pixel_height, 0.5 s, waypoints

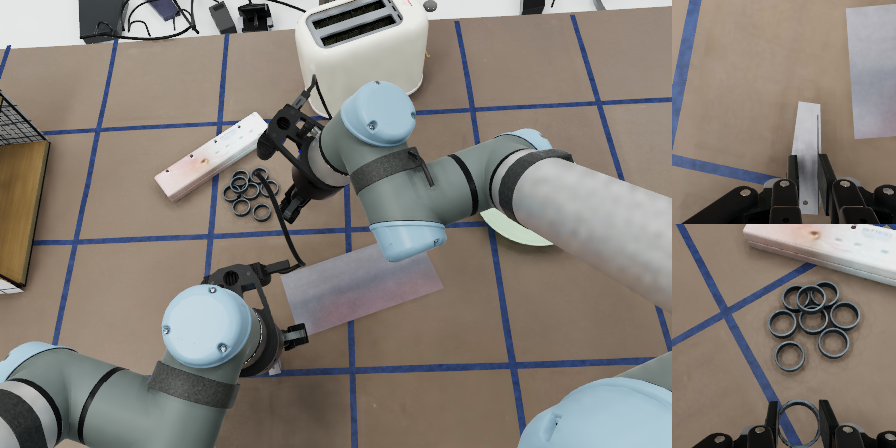R -117 732 385, -45 89 13, 47 11 87, 31. L -145 763 158, -2 99 16, 97 -2 25, 17. Camera 813, -5 90 42, 100 6 0

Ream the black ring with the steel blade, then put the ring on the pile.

R281196026519462516469 L272351015481493497514
